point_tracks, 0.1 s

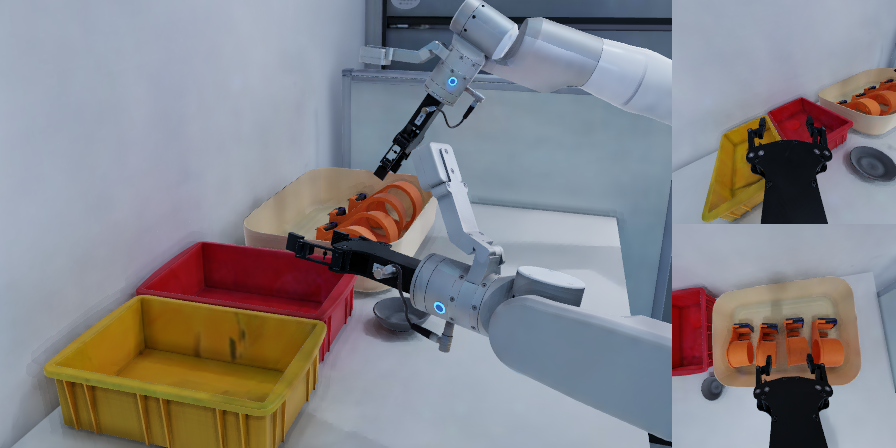R 86 -93 1158, -52 76 39, 36 -22 91, 65. L -15 20 784, -76 -26 59, 62 -2 78, 70. Camera 453, 0 -94 -35
0: (432.5, 104.4, 1.111)
1: (382.0, 170.3, 1.119)
2: (397.3, 162.5, 1.196)
10: (412.8, 275.6, 0.713)
11: (347.0, 240.5, 0.820)
12: (294.2, 244.0, 0.749)

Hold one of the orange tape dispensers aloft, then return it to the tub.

0: (429.6, 99.9, 1.117)
1: (380.8, 166.4, 1.129)
2: (396.9, 158.2, 1.204)
